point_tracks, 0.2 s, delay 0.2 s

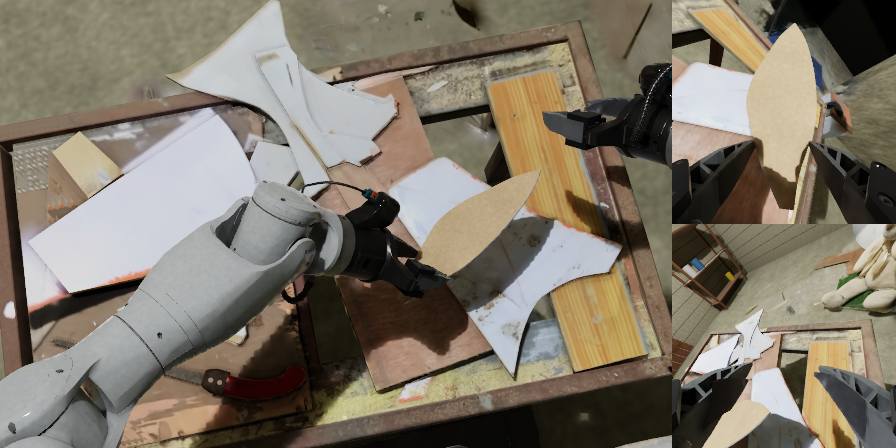R 299 -139 1058, -59 -31 75, 81 -25 53, 78. L 120 56 1104, 76 18 63, 50 46 -73, 63. Camera 1205, 0 -26 -97
0: (655.3, 136.8, 0.969)
1: (546.5, 121.5, 1.032)
2: (597.3, 107.8, 1.084)
10: (359.4, 252.0, 1.029)
11: (445.3, 282.6, 1.074)
12: (409.2, 251.1, 1.135)

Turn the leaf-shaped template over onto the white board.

0: (617.2, 95.3, 0.955)
1: (522.9, 96.8, 1.051)
2: (585.9, 63.4, 1.071)
10: (413.8, 257.8, 1.028)
11: (463.9, 289.8, 1.116)
12: (439.0, 246.4, 1.144)
